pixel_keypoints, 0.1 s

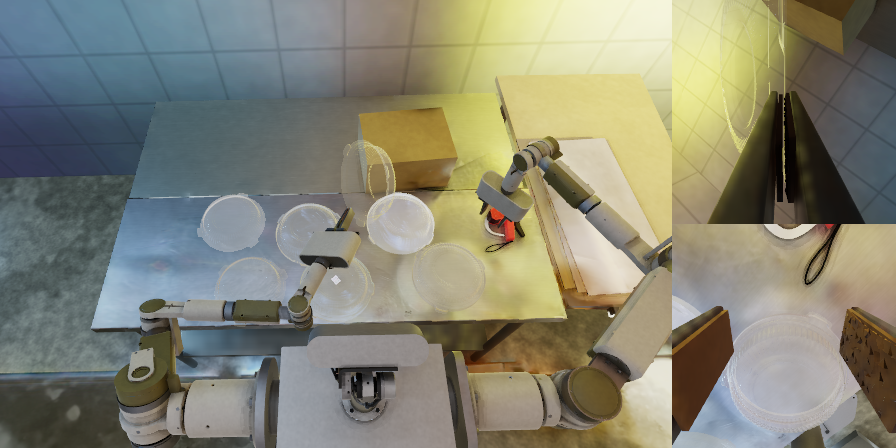R 482 -22 1276, 9 44 89, 69 62 -37, 58. L 36 -27 1128, 41 -73 54, -79 1 62, 0. Camera 1317, -2 -50 -86

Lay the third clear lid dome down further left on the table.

R666461500646479499665500501 L494534502510484500514484505
